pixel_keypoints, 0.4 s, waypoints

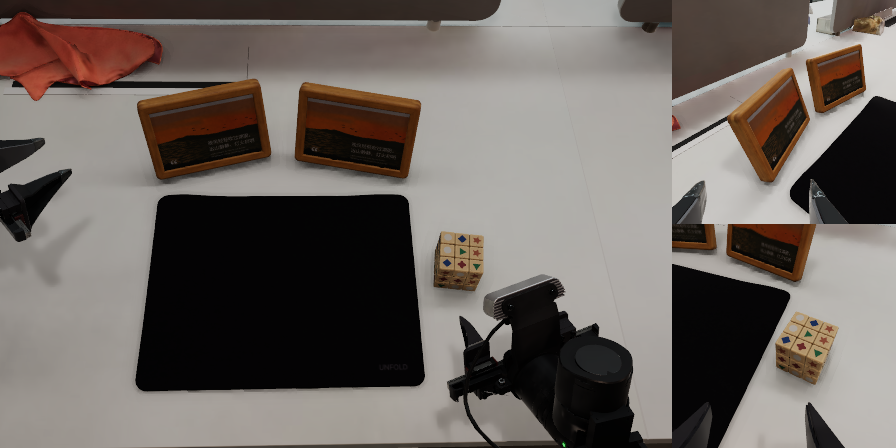R 171 107 779, -33 -48 81, 93 -30 20, 51. L -344 -75 823, 71 -46 53, 68 64 -35, 56. Camera 857, 3 -50 -87

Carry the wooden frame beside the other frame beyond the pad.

R712748500625656501676627499 L125474498230436499194375500
